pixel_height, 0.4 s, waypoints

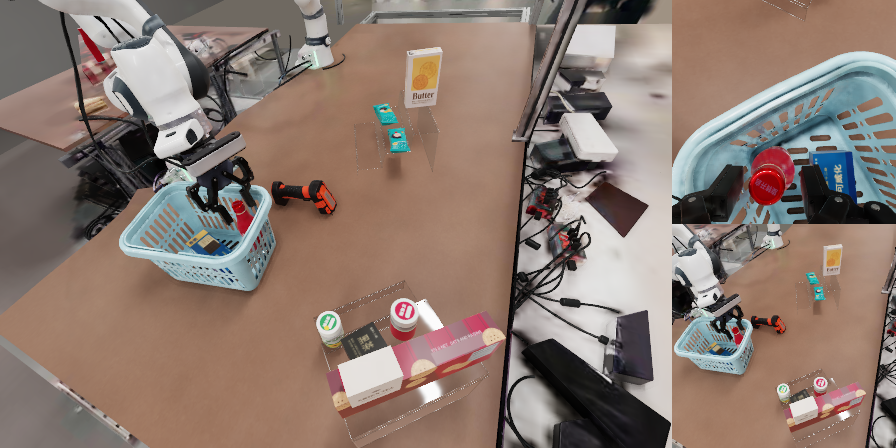R -289 475 482, 19 96 -19, -66 -2 -75, 48. Camera 643, -9 75 66, 99 13 0

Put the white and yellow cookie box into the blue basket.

R240175249500496499516
